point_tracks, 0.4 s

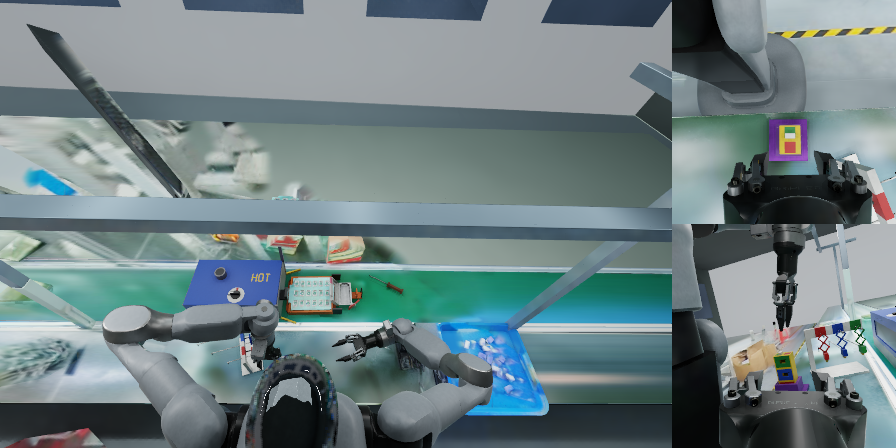R 0 518 1125, -96 23 -17, -28 -57 77, 59. L -250 542 1049, -5 83 56, -100 -4 -2, 56. Camera 1348, 3 -66 -75
0: (364.1, 343.7, 1.146)
1: (338.9, 362.2, 1.094)
2: (333.4, 344.0, 1.155)
10: (266.3, 350.2, 0.982)
11: (259.2, 368.3, 1.049)
12: (279.4, 369.0, 1.050)

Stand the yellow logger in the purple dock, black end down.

0: (364.1, 343.7, 1.146)
1: (338.9, 362.4, 1.093)
2: (333.3, 343.8, 1.156)
10: (265.8, 348.3, 0.971)
11: (258.7, 366.4, 1.038)
12: (279.3, 367.3, 1.039)
